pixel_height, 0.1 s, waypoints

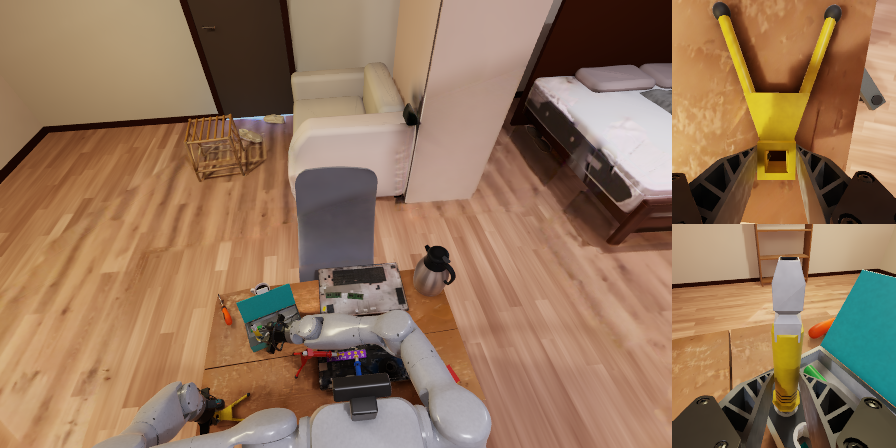R -332 1151 463, -88 45 16, 18 0 98, 18. L -456 1235 209, 13 99 4, 27 0 -96, 28. Camera 1251, -3 75 66, 100 3 0

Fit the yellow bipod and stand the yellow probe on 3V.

R259335097500501498482 L216417016500500500472
